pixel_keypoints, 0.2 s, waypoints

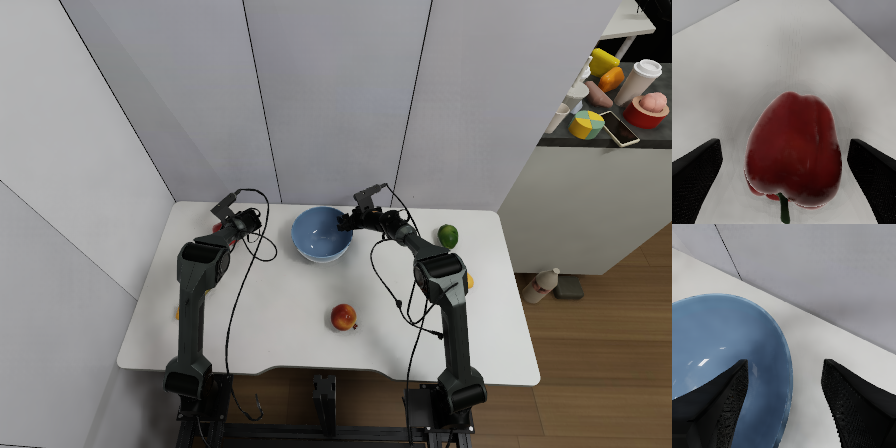R 37 -27 1208, -53 -12 84, 81 -36 46, 55. L -375 30 1241, -56 18 81, 57 -62 53, 98. Camera 1091, 0 -57 -82

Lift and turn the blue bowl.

R532497519501496520517486515 L405498467406491472378527466
